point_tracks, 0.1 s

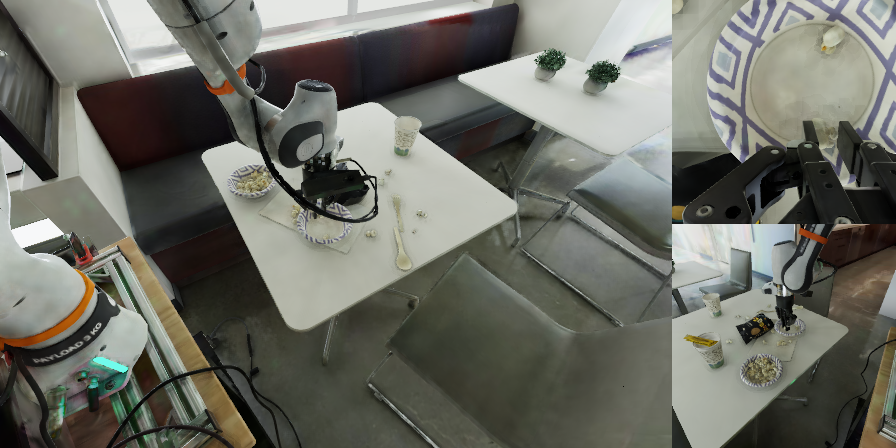R -46 -32 827, -2 67 75, -94 25 -25, 22. Camera 646, 1 -66 -75
0: (318.1, 178.0, 0.738)
1: (326.5, 210.4, 0.832)
2: (311.8, 214.1, 0.822)

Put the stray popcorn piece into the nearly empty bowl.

0: (320.3, 182.1, 0.750)
1: (328.4, 213.2, 0.845)
2: (314.4, 217.1, 0.835)
